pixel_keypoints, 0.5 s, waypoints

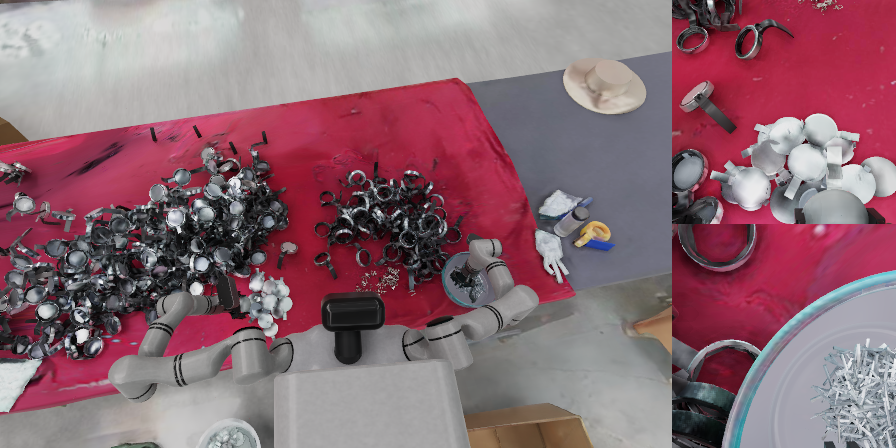R 467 227 1450, 1 47 88, 86 45 -25, 13. L -317 277 1306, 36 19 91, 30 91 -30, 55. Camera 1421, -1 -47 -88

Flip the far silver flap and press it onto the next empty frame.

R638561454622575458633584456 L399616493426625492424599486
